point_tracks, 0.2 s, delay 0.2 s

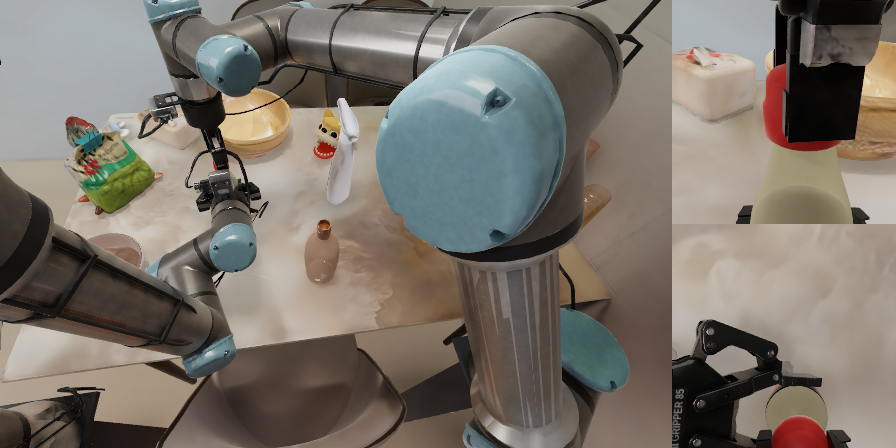R -261 -140 694, -7 58 81, -44 -75 50, 34. L -269 -95 769, -32 -45 83, 94 -23 24, 52. Camera 661, 8 -58 -81
0: (206.1, 115.8, 0.597)
1: (223.5, 169.8, 0.681)
2: (217.6, 154.4, 0.708)
10: (230.1, 205.4, 0.669)
11: (243.0, 183.4, 0.778)
12: (213.5, 189.0, 0.760)

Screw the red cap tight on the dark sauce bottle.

0: (206.7, 115.5, 0.598)
1: (220.3, 164.7, 0.689)
2: (220.9, 158.6, 0.700)
10: (230.0, 205.5, 0.669)
11: (234.9, 184.9, 0.773)
12: (221.7, 187.5, 0.765)
